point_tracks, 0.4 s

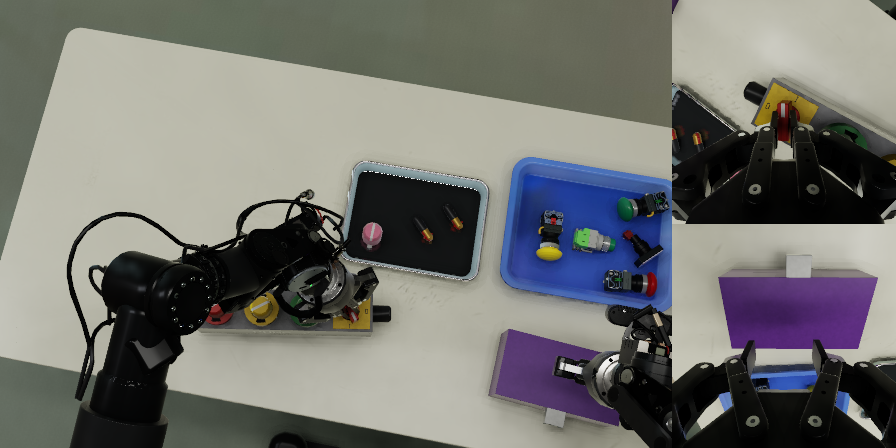R 368 219 1216, 3 13 99, -97 -24 6, 59. L 20 130 1286, 26 34 90, -88 46 8, 14. Camera 1374, 0 -25 -97
0: (613.9, 379.2, 1.097)
1: (616.0, 381.5, 1.213)
2: (562.5, 367.7, 1.218)
10: (328.1, 287.4, 1.177)
11: (339.2, 313.8, 1.287)
12: (359.0, 303.6, 1.284)

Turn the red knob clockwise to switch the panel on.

0: (614.0, 378.8, 1.097)
1: (616.4, 381.2, 1.213)
2: (562.2, 367.3, 1.218)
10: (330.2, 278.8, 1.182)
11: (340.0, 308.5, 1.290)
12: (359.7, 307.2, 1.282)
